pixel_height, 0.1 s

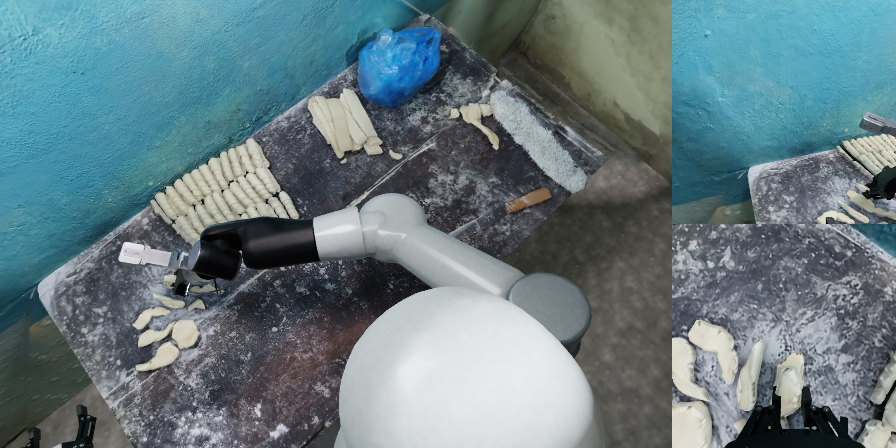R -366 968 243, -57 82 8, 13 0 99, 19. L -453 772 -50, -43 28 86, 89 0 45, 69. Camera 1021, 0 93 37, 100 0 0

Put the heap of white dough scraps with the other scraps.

R180283037500500499499 L059425249
